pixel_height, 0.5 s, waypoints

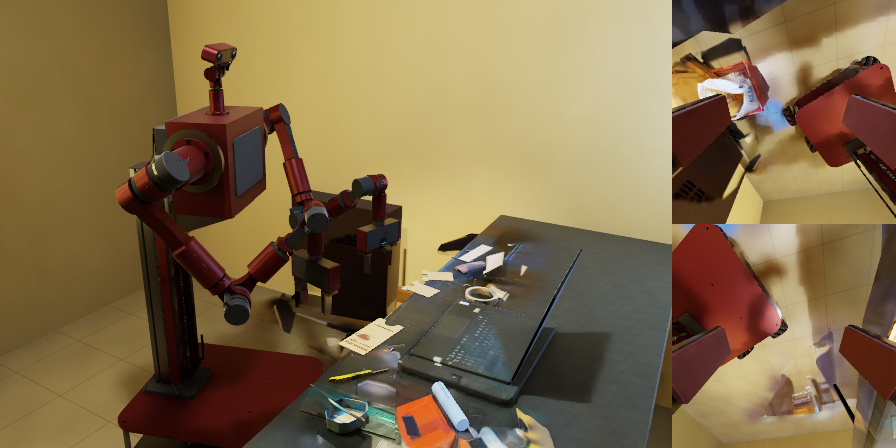R -59 811 1540, 0 100 0, 70 0 -71, 92. L 140 809 1817, 0 100 1, -74 1 -67, 92. Base. Camera 867, 0 34 94, 100 0 0

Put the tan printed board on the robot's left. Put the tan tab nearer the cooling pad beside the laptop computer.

R316304056500500500499 L378265057500500500500 B523488506
